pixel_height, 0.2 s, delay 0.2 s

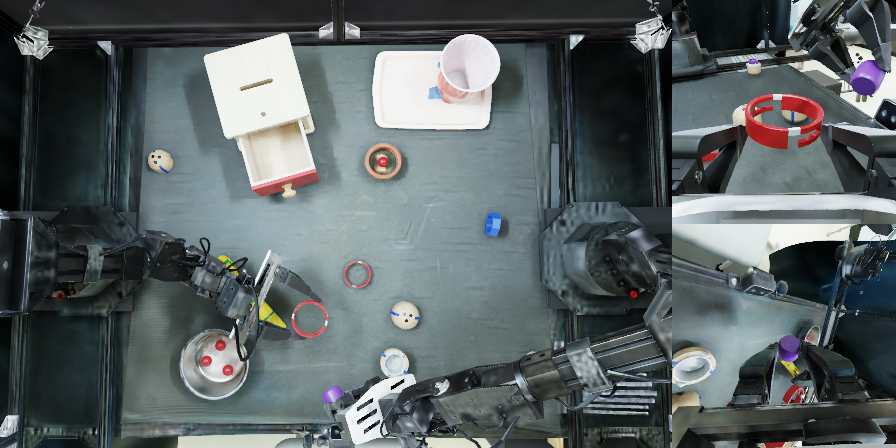R -8 733 -233, -64 72 -27, -70 -69 -17, 32. L -56 746 -97, 90 14 -42, -42 0 -91, 56. Camera 849, -1 100 8, 100 1 0

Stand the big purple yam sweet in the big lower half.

R353399119471519499468 L309317103500500500460
